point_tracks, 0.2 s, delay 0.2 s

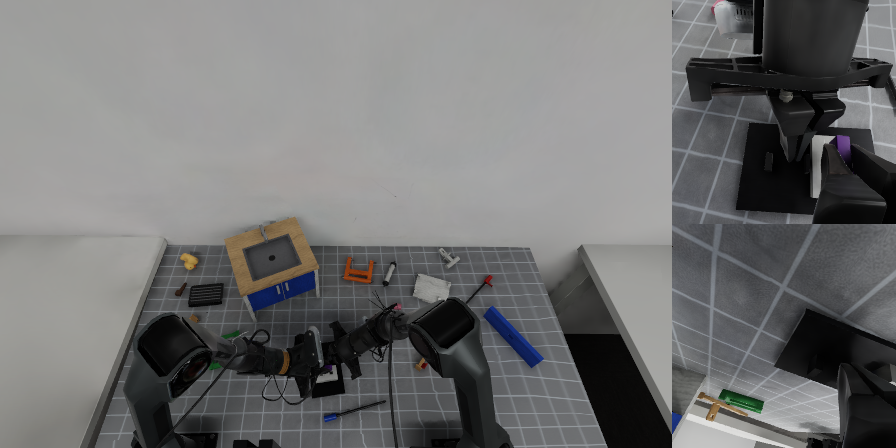R -17 353 929, -58 53 62, 39 84 -37, 0. L -29 358 877, 68 37 63, 14 78 -61, 10. Camera 965, 0 -63 -78
0: (357.4, 343.1, 0.855)
1: (328.0, 354.2, 0.933)
2: (330.9, 361.6, 0.925)
10: (287.5, 361.8, 0.801)
11: (325.0, 374.1, 0.868)
12: (323.6, 361.8, 0.886)

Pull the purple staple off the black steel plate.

0: (357.2, 343.9, 0.858)
1: (328.8, 355.1, 0.937)
2: (331.7, 362.5, 0.930)
10: (277.7, 350.7, 0.801)
11: (306.9, 354.7, 0.896)
12: (305.7, 346.6, 0.905)
